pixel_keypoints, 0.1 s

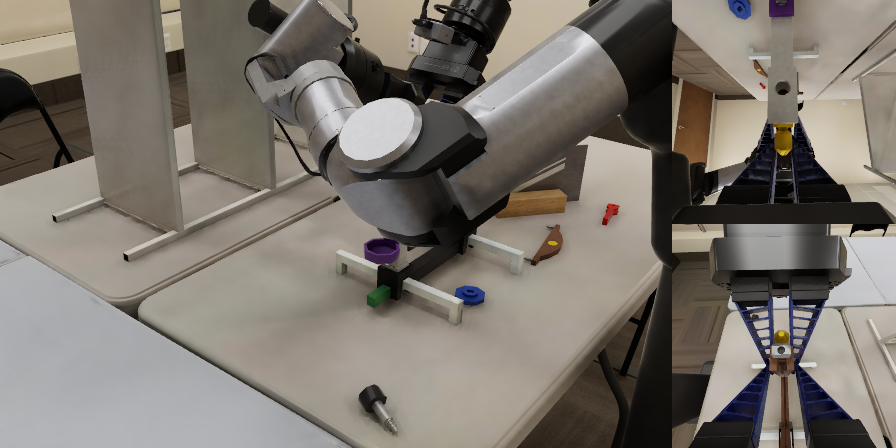R 117 -135 1090, -49 85 -19, -76 -30 58, 37. L 114 -157 1075, 55 19 81, -76 -30 58, 20. Camera 640, 0 -89 -45

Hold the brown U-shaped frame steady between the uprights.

R616267501584369511574364492 L536296500573336495583340505
